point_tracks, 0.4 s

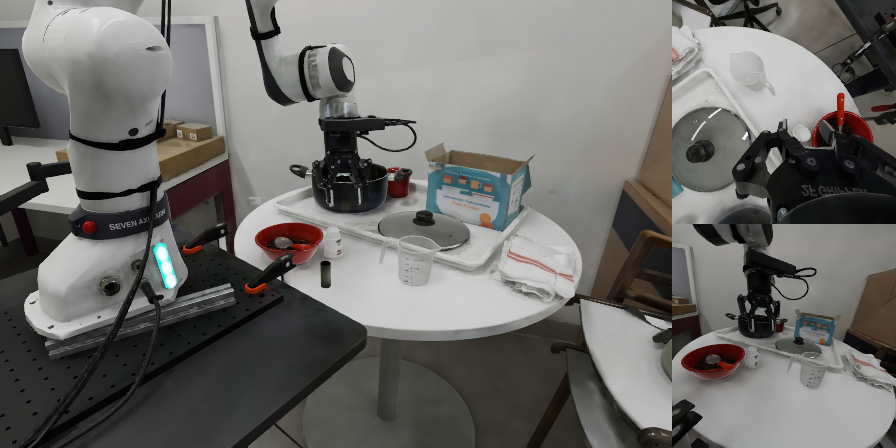R 20 -50 941, 7 100 1, -97 8 -24, 59. Camera 482, 0 -91 -40
0: (341.1, 149.6, 0.939)
1: (361.6, 201.1, 0.950)
2: (328.0, 203.3, 0.931)

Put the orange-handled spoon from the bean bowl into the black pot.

0: (311.5, 155.2, 0.910)
1: (338.2, 205.8, 0.926)
2: (304.8, 211.5, 0.895)
